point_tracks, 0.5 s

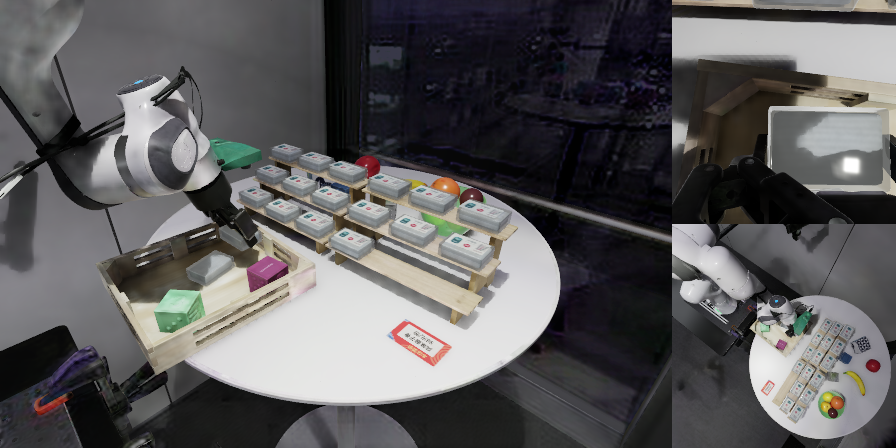R -198 26 784, 25 65 72, 76 33 -56, 76. Camera 453, -1 -87 -49
0: (212.8, 195.8, 0.698)
1: (227.0, 228.7, 0.811)
2: (255.5, 244.9, 0.757)

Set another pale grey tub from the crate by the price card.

0: (198.6, 143.9, 0.638)
1: (222.1, 190.9, 0.739)
2: (240.2, 198.7, 0.706)
